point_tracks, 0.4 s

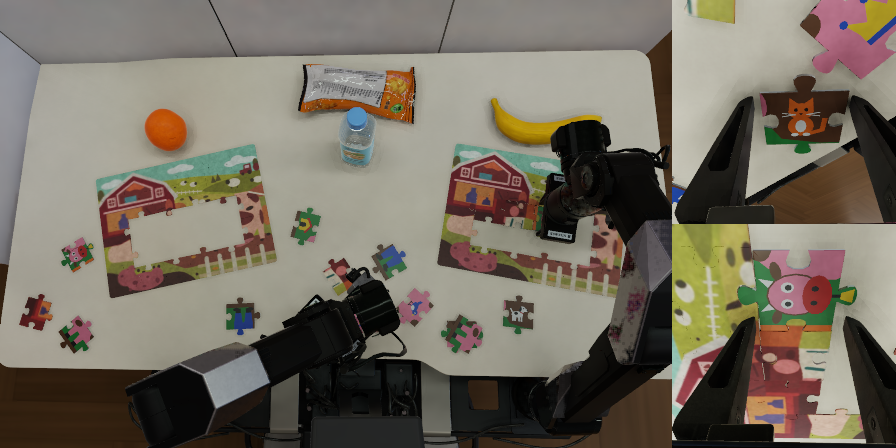R 361 -11 828, 5 19 98, -19 97 -18, 54. L -6 179 817, 4 19 98, 72 68 -16, 59. Camera 849, -5 -19 -98
0: (573.2, 201.0, 0.711)
1: (545.5, 197.3, 0.835)
2: (541.0, 238.2, 0.822)
10: (328.5, 330.3, 0.699)
11: (348.9, 345.1, 0.811)
12: (316.0, 312.2, 0.823)

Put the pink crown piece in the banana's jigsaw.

0: (557.4, 210.9, 0.687)
1: (530.8, 205.1, 0.811)
2: (527.1, 247.1, 0.798)
10: (308.6, 324.5, 0.673)
11: (333.0, 340.4, 0.784)
12: (299.4, 306.5, 0.797)
